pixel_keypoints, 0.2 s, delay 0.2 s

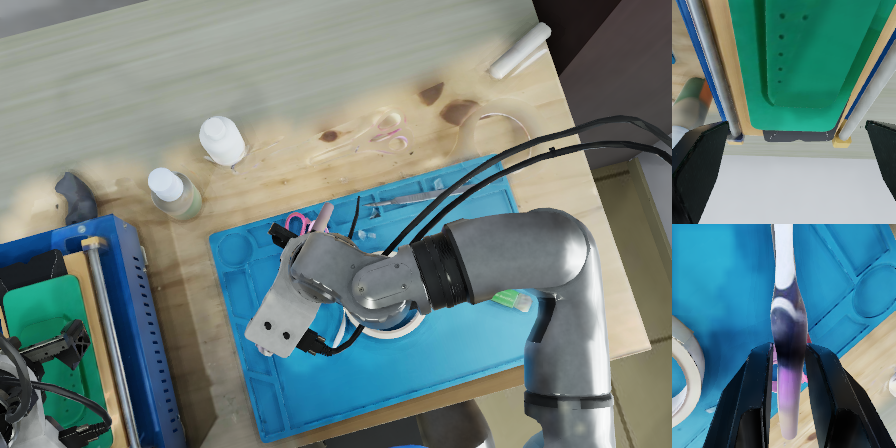R -40 47 717, -20 8 98, -86 -50 -13, 17. L -274 111 590, -13 -21 97, -94 34 -6, 79. Camera 760, 0 -19 -98

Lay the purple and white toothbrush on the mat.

R486636484472634484457623487 L152775500149710500256652500
